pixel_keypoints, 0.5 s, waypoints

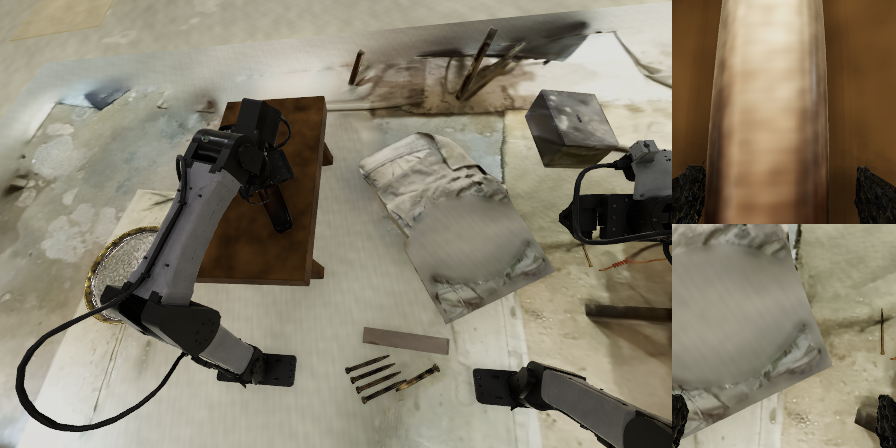R 434 -10 456, 12 -2 99, 99 1 -12, 94. L -163 -108 640, -11 -4 99, 91 -41 9, 75. Camera 765, -13 -43 -89

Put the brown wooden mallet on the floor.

L419418497447417496412441500
